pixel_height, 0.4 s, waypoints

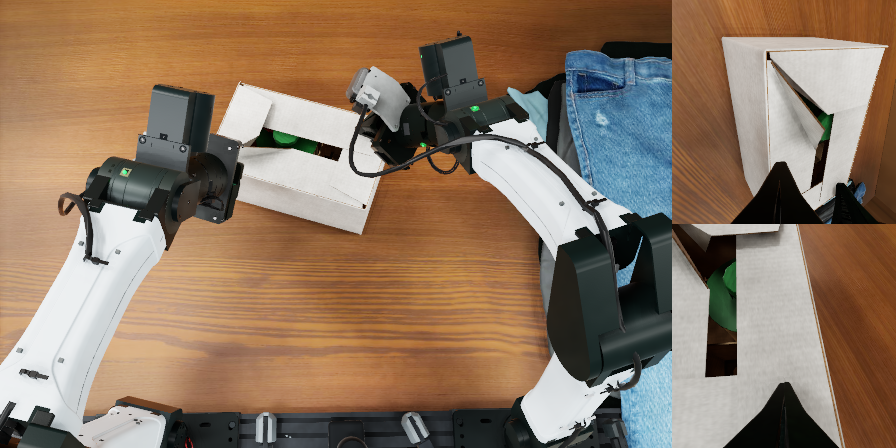R 56 734 394, -64 70 31, 41 -3 91, 0. L -121 694 310, 21 85 48, 23 -52 82, 0. Camera 866, 2 95 32, 100 -2 0

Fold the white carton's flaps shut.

R362135125497499498501 L233167170500500500500
